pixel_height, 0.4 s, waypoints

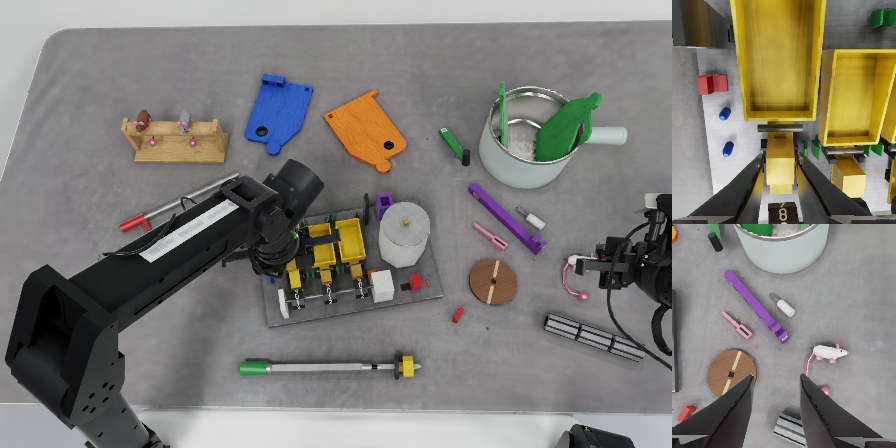R 333 651 252, -9 80 60, 99 12 -1, 26. L -96 797 297, 6 99 11, 98 -7 16, 16. Camera 866, -3 91 41, 100 3 0

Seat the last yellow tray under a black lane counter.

R612252216500500500501 L291264064500500500484
